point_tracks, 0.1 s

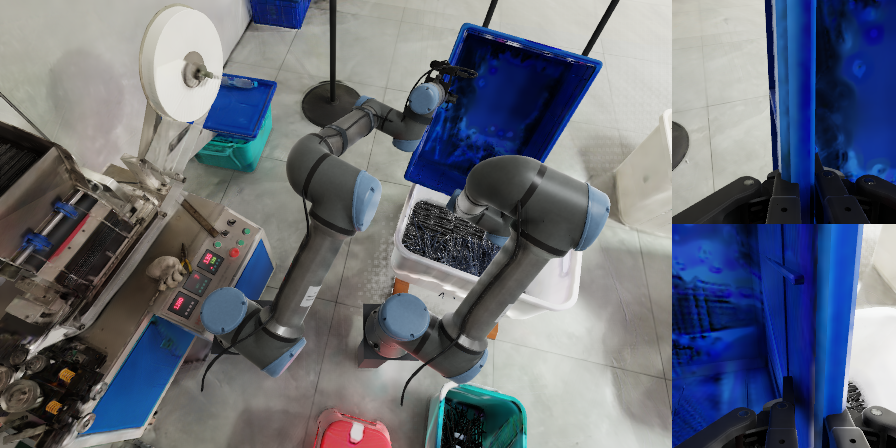R 661 -129 1247, 42 -21 88, 84 46 -29, 14. L 361 -453 1191, 41 -39 82, 87 43 -24, 8. Camera 1778, 2 -46 -89
0: (522.5, 192.4, 1.141)
1: (516.1, 186.0, 1.252)
2: (525.5, 190.1, 1.242)
10: (435.3, 94.3, 1.092)
11: (445.4, 92.9, 1.187)
12: (437.8, 90.2, 1.194)

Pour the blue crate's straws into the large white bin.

0: (520.1, 189.8, 1.132)
1: (515.0, 185.9, 1.243)
2: (520.7, 188.3, 1.237)
10: (432.8, 90.0, 1.089)
11: (441.3, 90.4, 1.189)
12: (435.8, 88.4, 1.194)
